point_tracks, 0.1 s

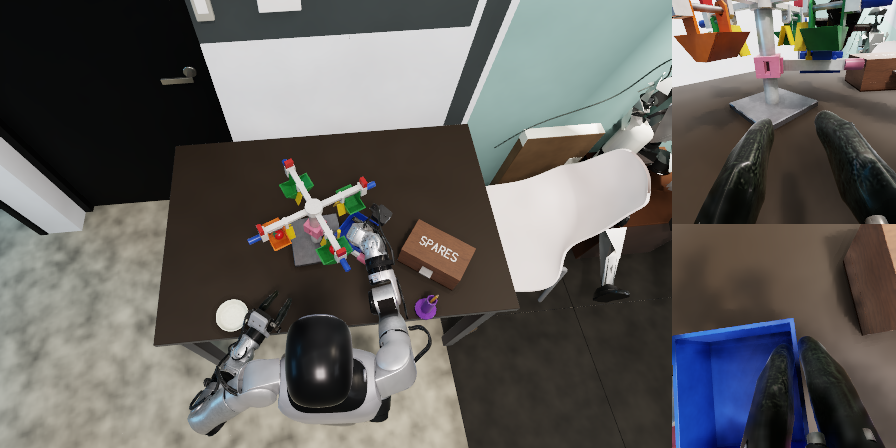R 110 24 1208, 30 -2 96, 82 53 -24, 3. L -151 206 1125, 53 -75 40, 85 47 -24, 30. Camera 1198, 1 -45 -89
0: (364.0, 233.8, 1.093)
1: (370.1, 230.0, 1.210)
2: (376.6, 234.1, 1.205)
10: (254.8, 336.2, 1.077)
11: (288.7, 303.4, 1.119)
12: (273.9, 294.1, 1.131)

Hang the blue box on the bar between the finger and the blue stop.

0: (363.9, 234.5, 1.097)
1: (370.6, 230.6, 1.214)
2: (376.2, 234.2, 1.209)
10: (254.8, 336.2, 1.077)
11: (288.6, 303.4, 1.119)
12: (273.8, 294.1, 1.131)
